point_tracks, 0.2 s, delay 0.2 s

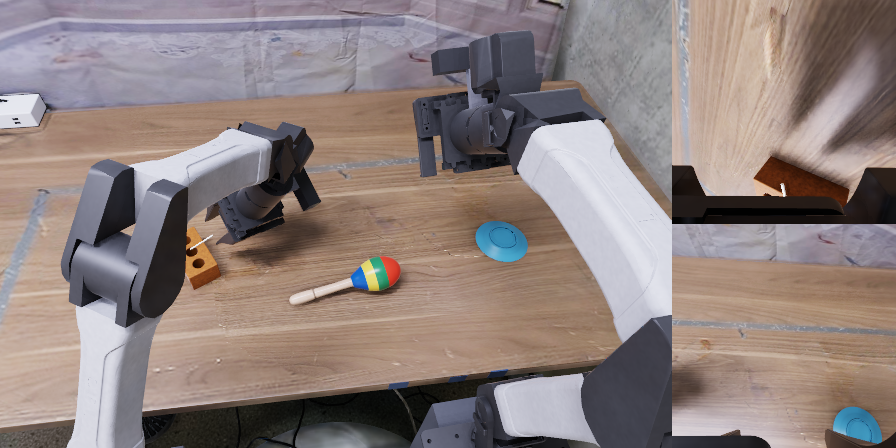R 165 -86 682, -13 -14 98, 98 -15 11, 74. L -208 9 800, -45 32 83, 46 89 -9, 41. Camera 699, 1 -63 -78
0: (484.9, 166.8, 0.565)
1: (417.7, 169.7, 0.677)
2: (478.7, 160.8, 0.688)
10: (233.9, 205.0, 0.700)
11: (223.0, 245.3, 0.798)
12: (207.5, 213.6, 0.803)

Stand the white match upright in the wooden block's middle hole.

0: (484.8, 166.9, 0.565)
1: (417.7, 169.8, 0.677)
2: (478.7, 160.9, 0.688)
10: (233.0, 213.2, 0.720)
11: (223.4, 251.6, 0.818)
12: (208.1, 220.2, 0.824)
